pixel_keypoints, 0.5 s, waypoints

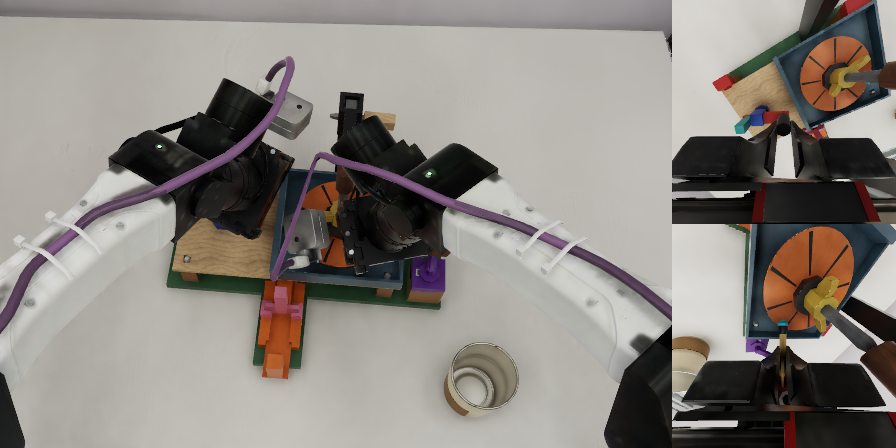R 77 13 837, -17 18 97, -19 -97 15, 9. L -102 -14 823, 21 -4 98, 87 46 -17, 21. Camera 863, 4 -44 -90

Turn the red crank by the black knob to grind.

R592488499565528500562505499 L355505488404510491390497488
